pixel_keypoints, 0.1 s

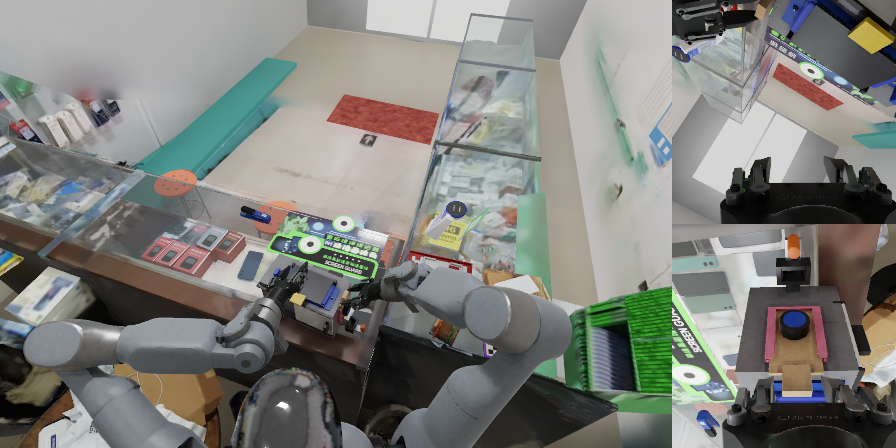R 33 226 1107, -60 28 75, -44 66 -60, 49. L -105 116 983, 26 -45 85, -88 25 40, 55. Camera 1154, 1 -67 -74

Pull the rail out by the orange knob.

R541600485520593489510623484 L445603500450568502475559498
